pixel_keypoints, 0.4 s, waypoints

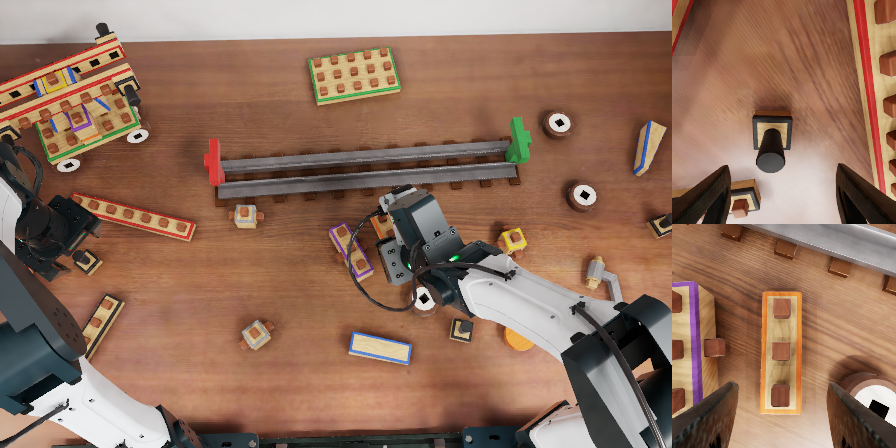R 104 32 892, -19 -13 97, 92 -37 13, 57. L -409 41 878, 2 33 94, 56 -79 26, 67. Camera 898, -1 -35 -94

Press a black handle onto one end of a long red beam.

R590550500541544500586515500 L204505505262510505223579502
